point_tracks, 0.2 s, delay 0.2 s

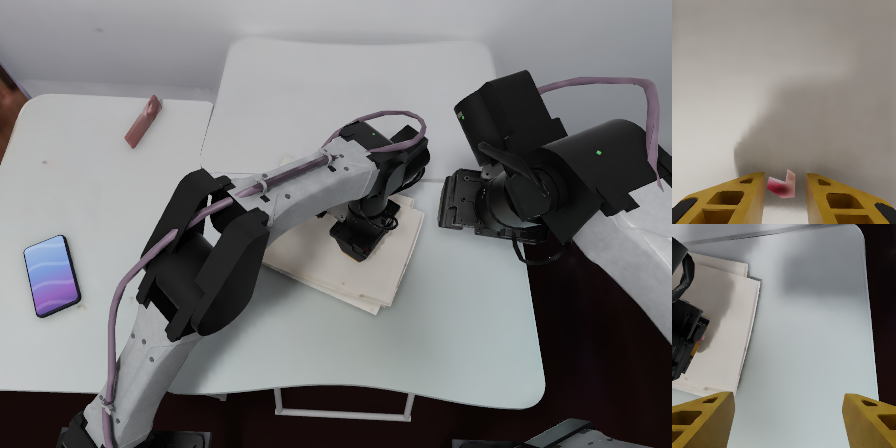R 181 -14 566, 7 7 100, 99 15 -8, 56. L 44 34 764, 0 48 88, 59 -71 39, 20. Camera 713, 0 -48 -88
0: (512.1, 200.8, 0.447)
1: (451.0, 207.9, 0.569)
2: (512.2, 217.0, 0.563)
10: (366.8, 207.4, 0.659)
11: (369.0, 235.7, 0.772)
12: (355.7, 252.8, 0.756)

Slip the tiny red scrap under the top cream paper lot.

0: (512.4, 200.9, 0.446)
1: (451.5, 208.1, 0.569)
2: (512.1, 217.0, 0.563)
10: (366.3, 207.9, 0.659)
11: (365.7, 239.8, 0.768)
12: (358.2, 249.5, 0.759)
